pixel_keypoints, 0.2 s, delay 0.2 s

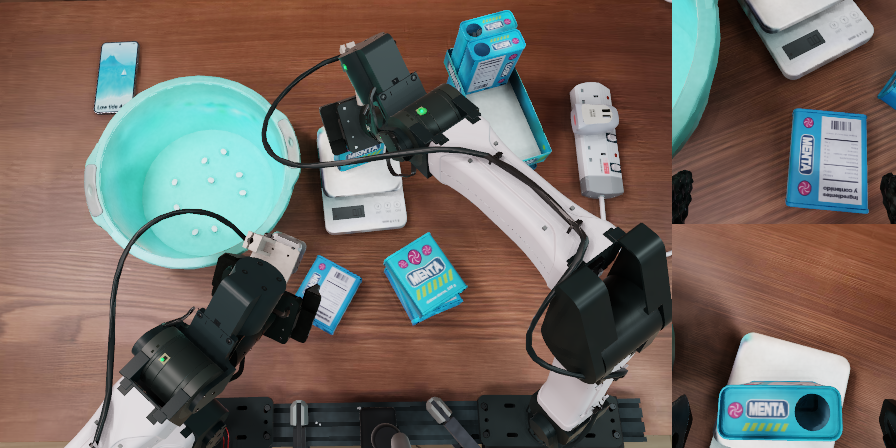R 39 -160 813, -21 -26 94, 93 -34 11, 88. L -72 73 769, 30 -33 90, 91 39 -16, 88. Camera 903, -2 -30 -95

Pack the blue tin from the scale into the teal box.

R547357522489365521560328520 L391687505470642501401587501
